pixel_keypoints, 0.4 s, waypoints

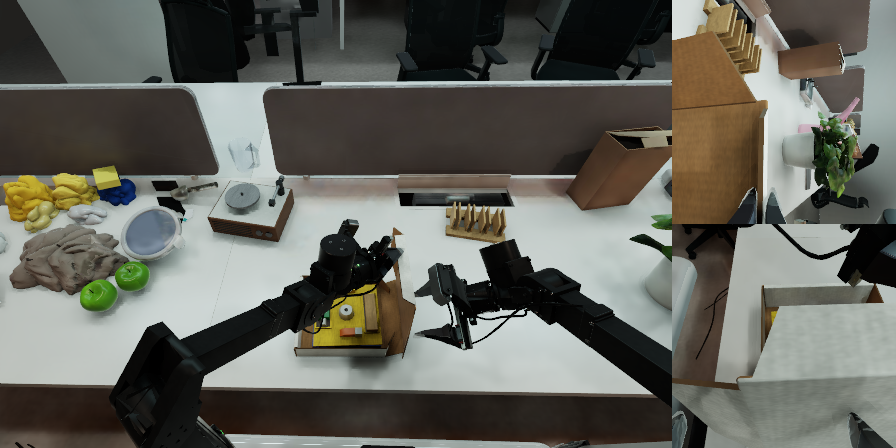R 164 174 679, -84 33 43, 5 -75 66, 79. L 128 60 720, 77 -27 58, 32 -62 -71, 3. Camera 819, -2 -66 -75

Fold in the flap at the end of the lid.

R638630489572672507578600508 L513589540560541504559548499
